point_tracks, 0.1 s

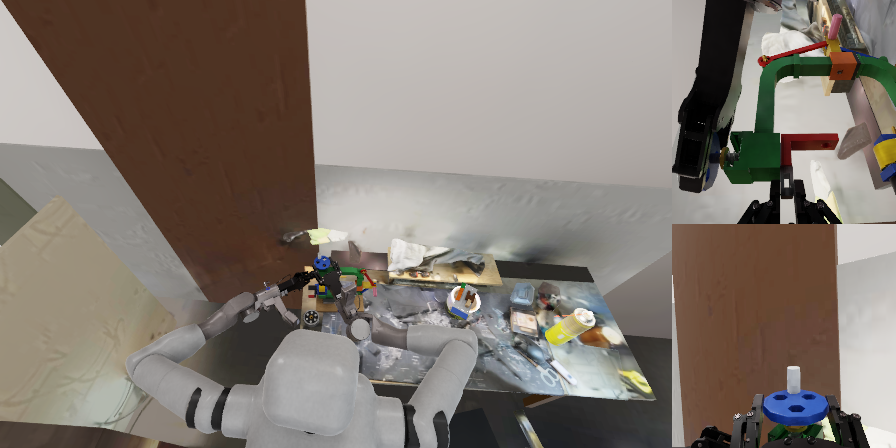R -48 145 1072, -48 -81 32, 85 -36 38, 58. L -89 194 1128, 86 -36 36, -4 66 75, 12. Camera 1193, 2 -65 -76
0: (338.9, 293.5, 1.034)
1: (313.3, 268.4, 1.057)
2: (332.0, 259.7, 1.087)
10: (283.5, 288.7, 1.085)
11: (312.8, 277.1, 1.140)
12: (312.6, 272.6, 1.116)

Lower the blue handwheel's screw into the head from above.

0: (338.9, 294.0, 1.037)
1: (315.1, 268.2, 1.063)
2: (330.3, 261.1, 1.087)
10: (283.6, 288.7, 1.085)
11: (312.8, 276.3, 1.136)
12: (312.7, 273.5, 1.121)
